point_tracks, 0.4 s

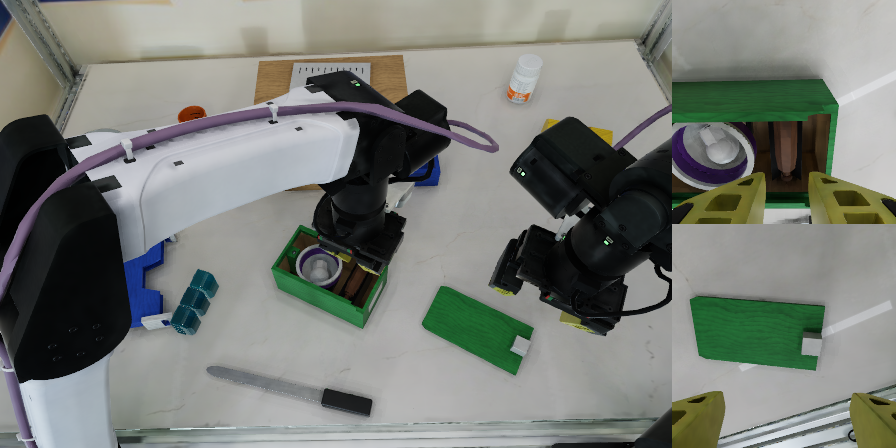R 229 89 532, -3 48 88, 89 42 -20, 61. L 30 45 595, 5 53 85, 88 38 -28, 20. Camera 619, -5 -54 -84
0: (589.7, 258.1, 0.426)
1: (502.6, 285.8, 0.540)
2: (572.0, 318.1, 0.524)
10: (358.9, 206.2, 0.493)
11: (373.5, 265.6, 0.589)
12: (345.2, 253.0, 0.600)

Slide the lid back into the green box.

0: (575.6, 274.8, 0.445)
1: (501.3, 304.9, 0.558)
2: (570.7, 338.0, 0.533)
10: (355.7, 200.7, 0.480)
11: (372.0, 261.5, 0.576)
12: (343.4, 248.8, 0.587)
